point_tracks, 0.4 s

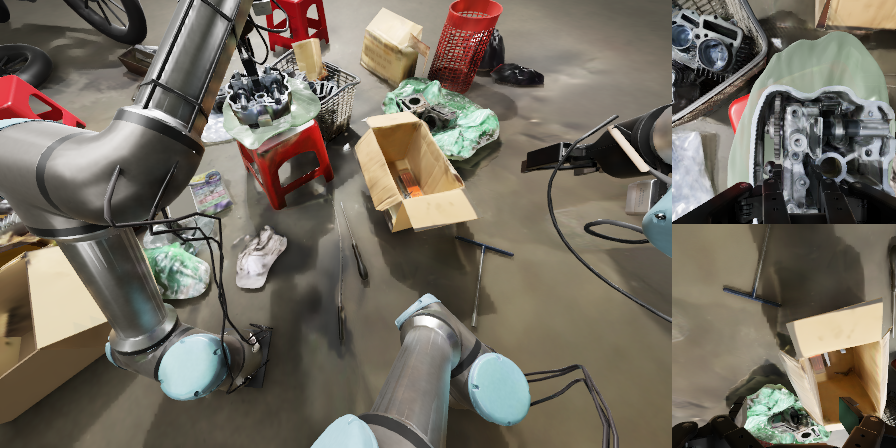R 395 -103 415, 8 -4 100, -100 -6 7, 88. L -231 -416 644, 3 45 89, 26 86 -44, 30. Camera 758, -3 -45 -89
0: (627.9, 149.7, 0.296)
1: (579.9, 169.9, 0.412)
2: (518.2, 167.3, 0.419)
10: (238.0, 27.7, 0.537)
11: (256.5, 84.2, 0.633)
12: (254.7, 74.2, 0.655)

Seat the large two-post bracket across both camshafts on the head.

10: (233.3, 12.7, 0.512)
11: (253.4, 74.4, 0.607)
12: (251.4, 63.4, 0.631)
